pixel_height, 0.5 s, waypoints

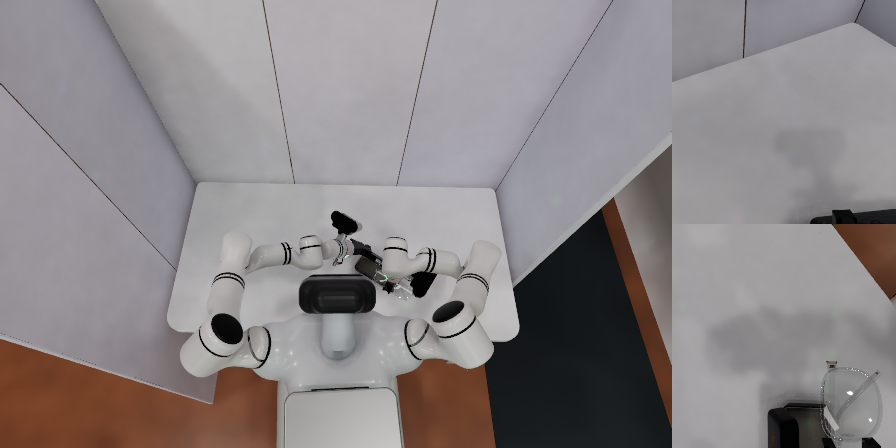R 168 1207 441, 10 98 14, -57 18 -81, 27. L 96 1250 584, 52 76 38, 74 -19 -65, 0. Camera 1336, -1 88 48, 100 1 0

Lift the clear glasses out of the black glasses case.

R393283129501500500473 L362256078499500501500
